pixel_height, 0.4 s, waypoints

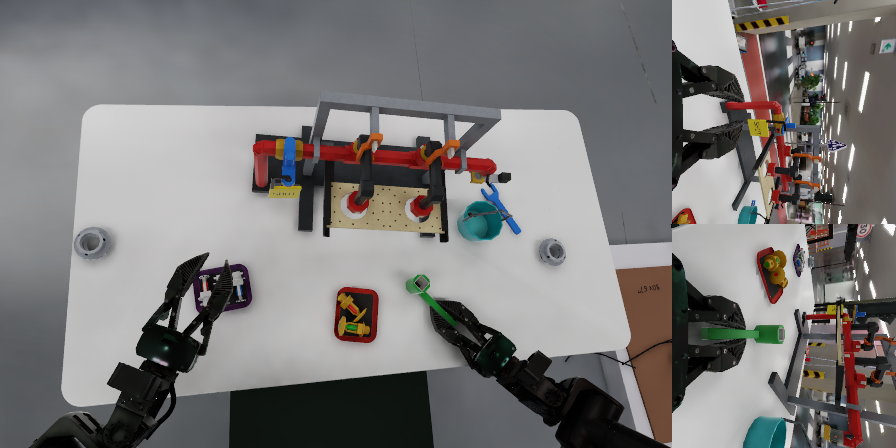R 352 839 51, -68 26 68, 71 0 71, 14. L -85 669 107, 37 11 92, 93 0 -37, 29. Camera 850, 16 95 25, 99 -16 0

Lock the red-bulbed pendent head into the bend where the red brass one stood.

R442307042500500501486 L215263181500500500501
